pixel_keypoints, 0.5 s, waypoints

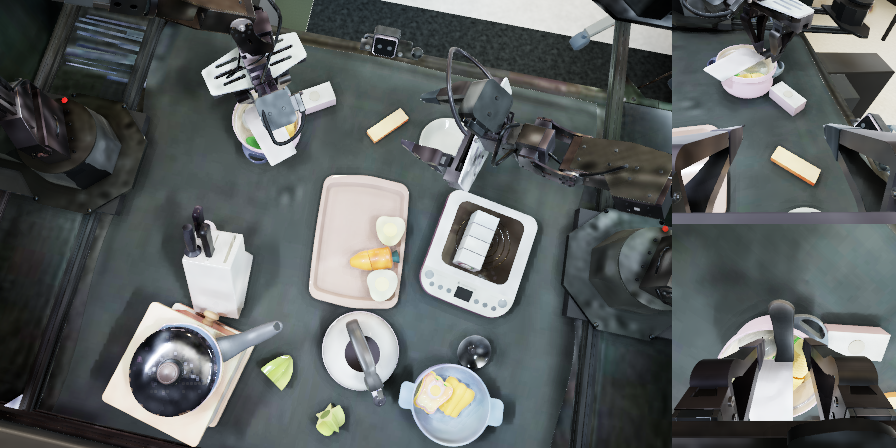R -121 -220 738, -1 19 98, 91 -40 8, 33. L 119 -148 643, -78 -35 52, 42 -91 2, 61. Camera 759, 0 -18 -98

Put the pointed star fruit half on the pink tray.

R416252442412325451447304452 L662379500
